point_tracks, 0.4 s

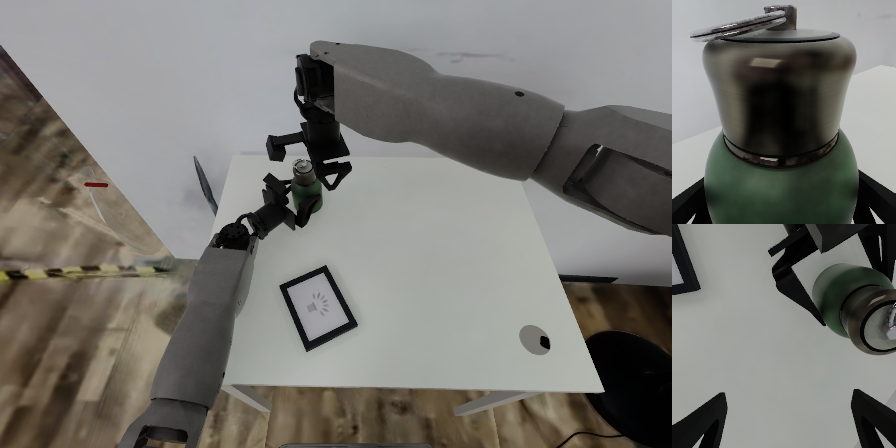R -21 -106 674, 0 56 83, -29 -79 54, 77. L -75 -83 814, 68 -57 46, 73 56 -38, 75. Camera 681, 0 -57 -82
0: (323.6, 123.6, 0.574)
1: (332.2, 189.2, 0.647)
2: (319.2, 155.2, 0.700)
10: (267.9, 218.0, 0.759)
11: (319.5, 200.7, 0.796)
12: (292.3, 180.4, 0.833)

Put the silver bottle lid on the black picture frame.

0: (300.0, 106.4, 0.608)
1: (303.8, 171.4, 0.680)
2: (305.9, 138.8, 0.735)
10: (267.9, 218.0, 0.760)
11: (313.4, 196.1, 0.804)
12: (298.0, 184.6, 0.825)
